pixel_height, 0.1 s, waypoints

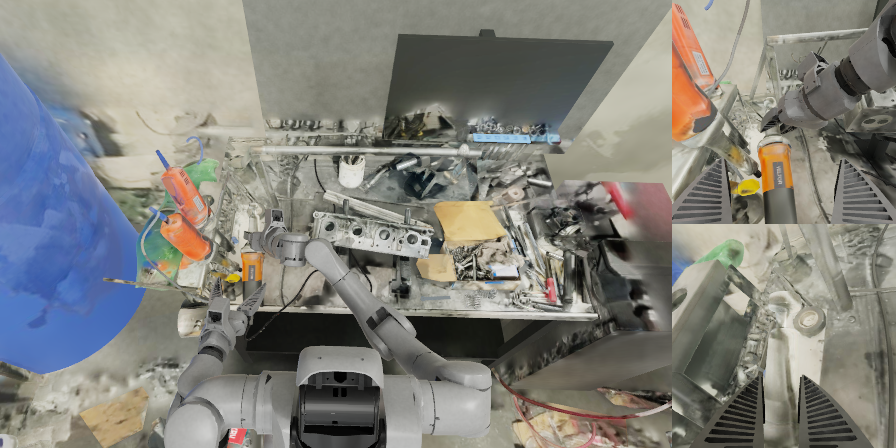R -248 1174 685, -48 70 53, 88 43 22, 40. L -241 1069 464, 11 41 90, 99 1 -12, 119. Camera 1275, 2 85 53, 100 -2 0

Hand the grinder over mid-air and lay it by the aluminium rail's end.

R258232143509497505460 L243280221494510499494
